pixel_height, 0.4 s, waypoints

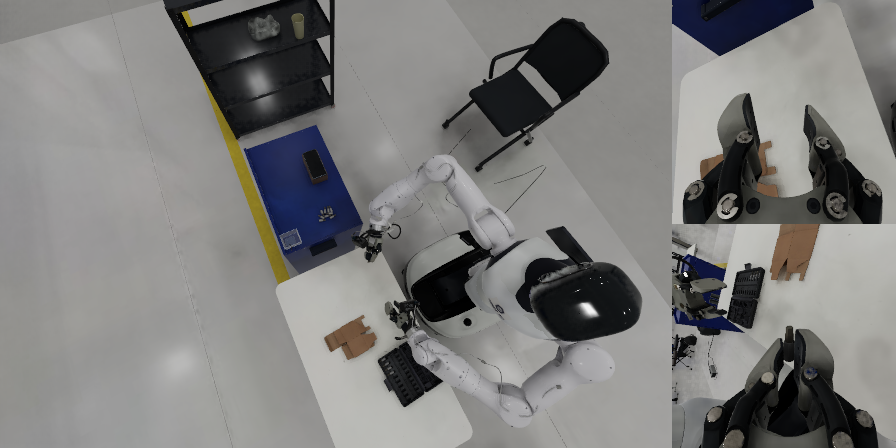R 167 1333 251, -16 46 -88, -55 69 46, 10. L 249 1334 51, -43 50 75, 89 39 24, 42. Camera 1531, 0 95 30, 100 0 0

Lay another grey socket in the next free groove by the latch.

R376267196484499493490 L389295205510506506501
